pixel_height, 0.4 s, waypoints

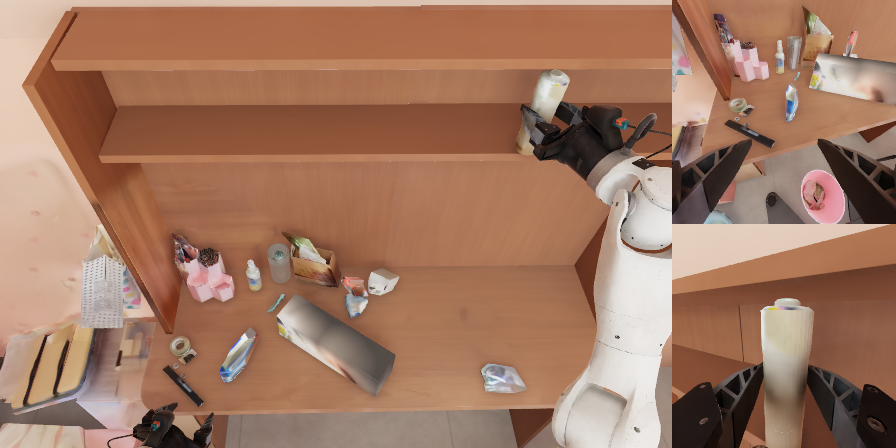R 340 526 666, -42 2 91, 91 0 42, 44. L -299 1072 345, 23 60 77, 96 -2 -27, 80. Camera 1178, 0 78 63, 100 -1 0

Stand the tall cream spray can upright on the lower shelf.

R530099653500499501456
